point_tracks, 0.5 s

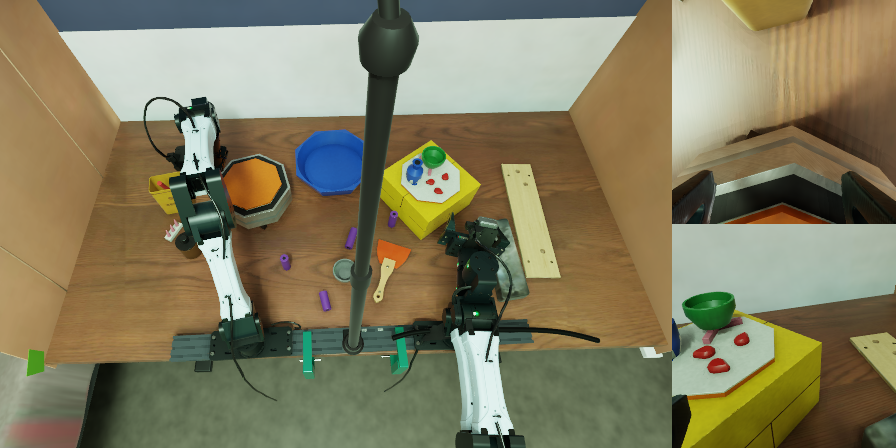R 331 -4 922, 18 -80 57, 98 21 -2, 99. L -343 -127 1059, -19 47 86, 6 -87 49, 62. Camera 992, 0 -47 -88
0: (472.8, 264.6, 0.854)
1: (447.6, 217.2, 0.924)
2: (495.9, 227.4, 0.921)
10: (208.9, 151.3, 0.955)
11: (216.5, 166.8, 1.079)
12: (210.2, 190.7, 1.039)

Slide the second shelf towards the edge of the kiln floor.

10: (210.4, 152.5, 0.961)
11: (218.6, 167.7, 1.085)
12: (212.5, 191.4, 1.046)
